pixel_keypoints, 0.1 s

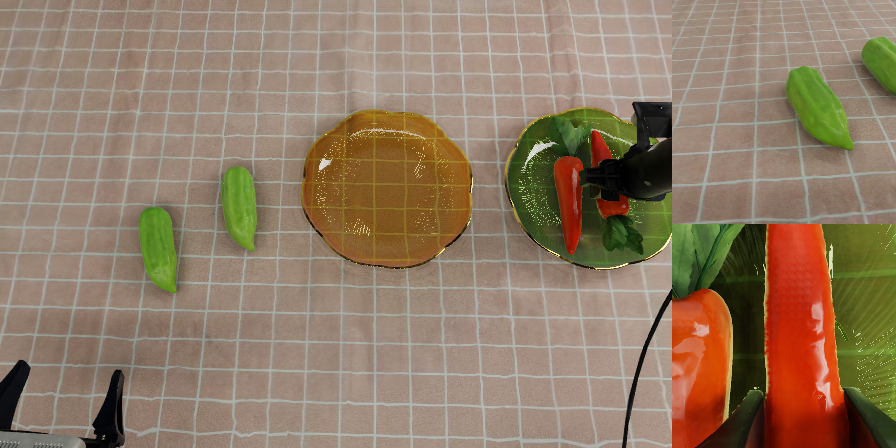R 389 -49 754, 0 16 99, 100 1 -1, 31. L -301 175 600, 8 -78 63, 99 10 -1, 101. Camera 745, -2 -32 -95

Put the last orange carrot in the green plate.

R823417513768447511782448511 L188883500
